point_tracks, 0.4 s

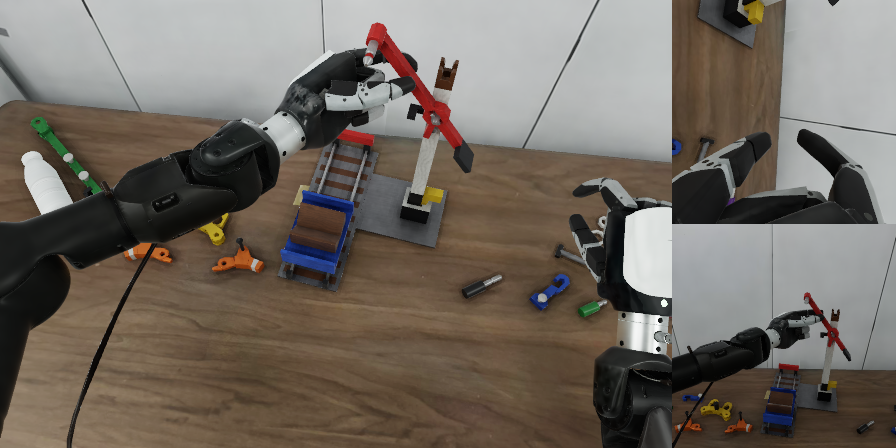R 302 -22 653, -16 -41 90, 1 -91 -41, 21, tips -8 135 177, -5 176 172, -12 129 110, -34 125 105, -51 127 109. L 85 -165 586, 90 -2 -44, 21 -86 47, 11, tips 50 141 167, 46 173 161, 41 132 105, 62 128 97, 78 128 96. Camera 759, -1 -47 -88
0: (645.0, 249.8, 0.545)
1: (575.6, 221.3, 0.661)
2: (582.2, 191.0, 0.644)
3: (-0.008, 0.135, 0.177)
4: (-0.005, 0.176, 0.172)
5: (-0.012, 0.129, 0.110)
6: (-0.034, 0.125, 0.105)
7: (-0.051, 0.127, 0.109)
10: (317.2, 90.9, 0.638)
11: (413.9, 66.5, 0.593)
12: (410.0, 86.7, 0.578)
13: (0.050, 0.141, 0.167)
14: (0.046, 0.173, 0.161)
15: (0.041, 0.132, 0.105)
16: (0.062, 0.128, 0.097)
17: (0.078, 0.128, 0.096)

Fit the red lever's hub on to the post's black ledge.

0: (644.9, 249.9, 0.545)
1: (575.1, 222.7, 0.662)
2: (582.4, 189.4, 0.643)
10: (317.9, 105.9, 0.661)
11: (404.5, 73.4, 0.600)
12: (402.1, 86.0, 0.590)
13: (0.050, 0.141, 0.168)
